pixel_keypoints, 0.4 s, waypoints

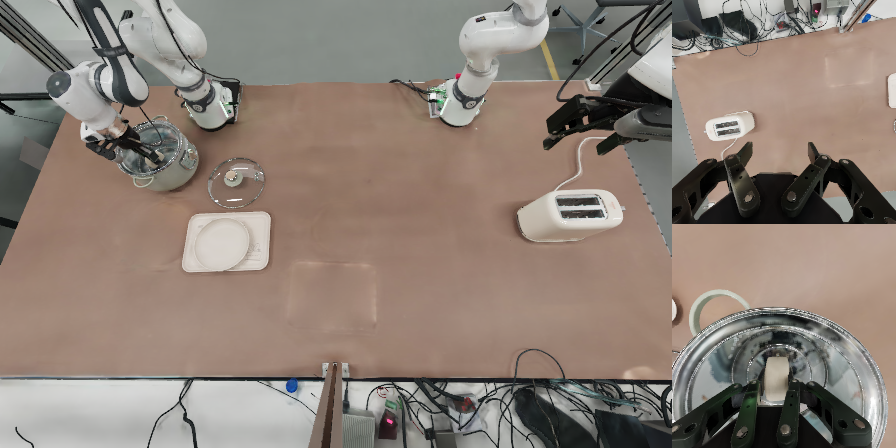R -691 -246 1000, 3 31 95, -90 -41 16, 33. L 429 -138 484, 3 36 93, -99 -11 8, 84. Camera 935, -2 -34 -94

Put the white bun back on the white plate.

R279353432311391440302384439 L800307500701384500765391500
